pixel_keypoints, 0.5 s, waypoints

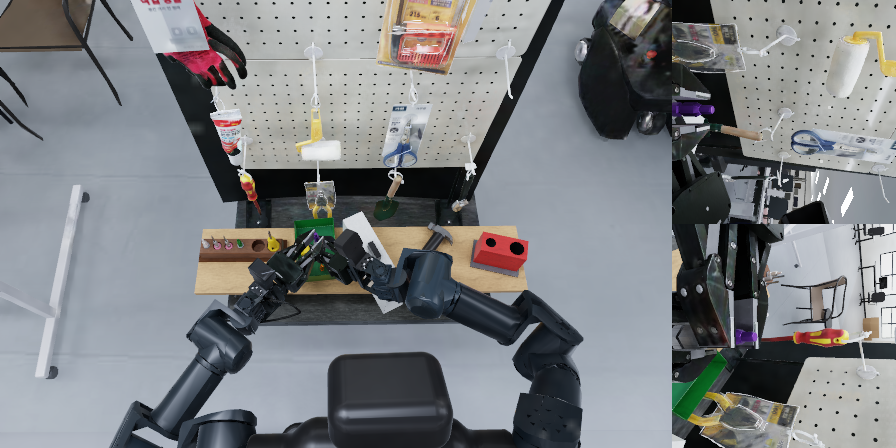R -41 52 1118, -69 -34 63, 64 -70 32, 20. L -47 38 1079, 64 -70 31, 76 54 -36, 21. Camera 1322, -2 -44 -90

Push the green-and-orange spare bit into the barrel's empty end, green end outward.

R519563502480538505486529499 L426609498468556500453539502
